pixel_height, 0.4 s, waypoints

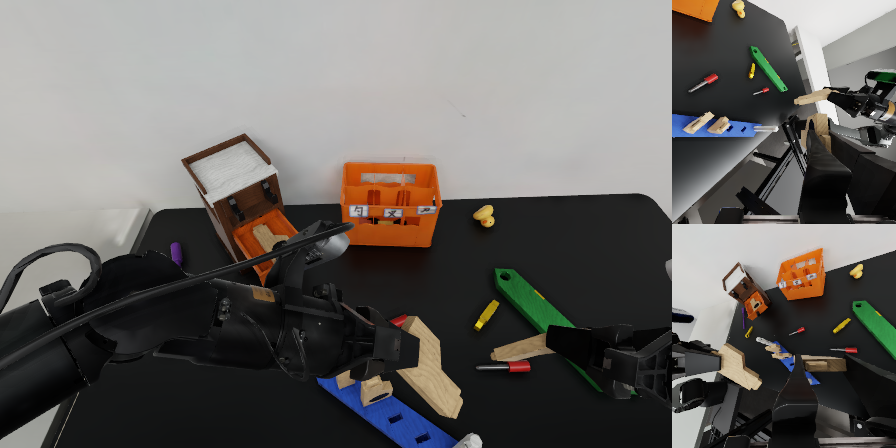R 216 339 140, -45 66 60, 87 47 14, 48. L 44 320 126, 83 55 7, 53 -75 -38, 13. Camera 628, -3 76 65, 100 4 0

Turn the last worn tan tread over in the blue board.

R515341226490496473495 L392333341481486479494
